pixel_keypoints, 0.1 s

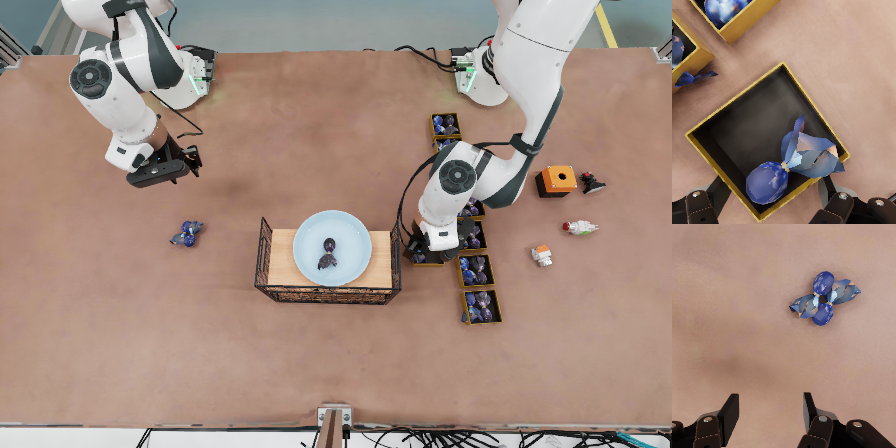R -400 -127 890, 2 35 94, -95 31 -9, 57. L 226 59 956, -1 43 90, -60 72 -35, 75. Camera 934, -2 -35 -94

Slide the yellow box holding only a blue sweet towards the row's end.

R328392500364423500337434500 L594530486575573487590538486
